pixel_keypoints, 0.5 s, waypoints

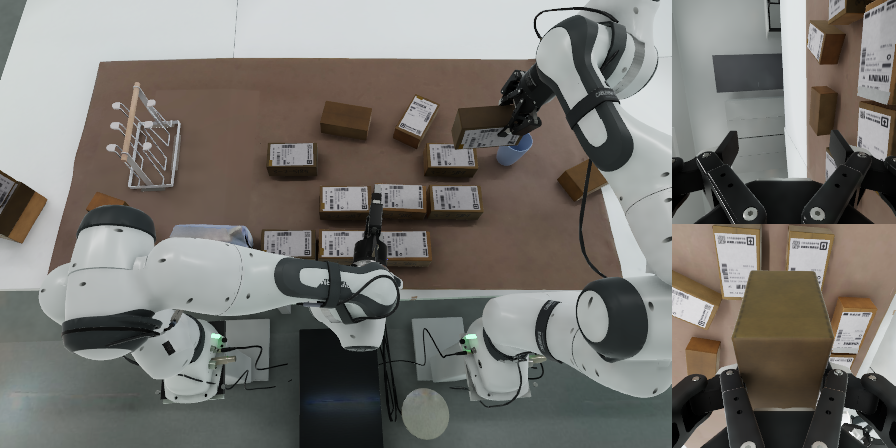R 369 -227 949, -29 39 88, 5 92 -39, 55. L 93 -48 1011, 11 -85 51, -3 51 86, 88. Camera 1135, -1 -37 -93

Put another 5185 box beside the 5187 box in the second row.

R660315497626353490626372507 L516534506523476492525447475
